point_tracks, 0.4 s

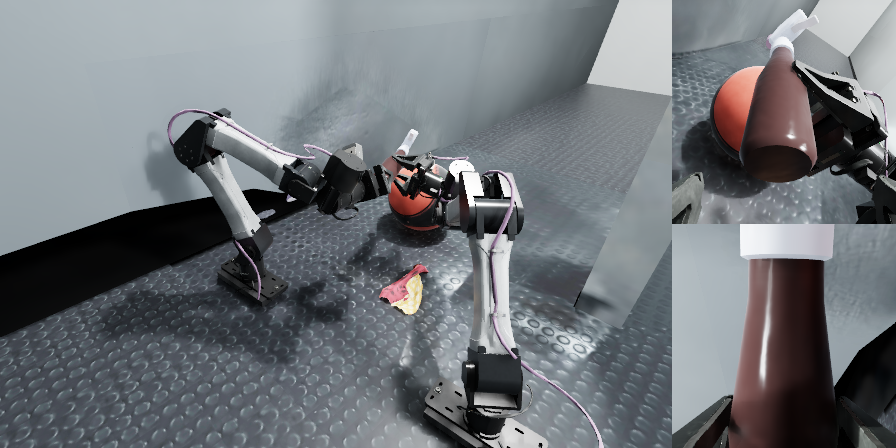R 155 -154 1015, -83 -47 32, -14 71 69, 50. L 92 -106 924, 58 -31 75, 74 -18 -65, 85. Camera 691, 0 -84 -54
0: (435.0, 185.8, 0.977)
1: (397.4, 155.2, 0.991)
2: (391.0, 176.6, 1.039)
10: (346.3, 192.9, 0.834)
11: (392.1, 174.7, 0.890)
12: (357.2, 185.6, 0.958)

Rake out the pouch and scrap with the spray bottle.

0: (435.0, 184.2, 0.975)
1: (395.3, 160.3, 1.002)
2: (392.8, 168.6, 1.021)
10: (346.1, 193.2, 0.834)
11: (391.8, 175.3, 0.891)
12: (356.9, 185.9, 0.959)
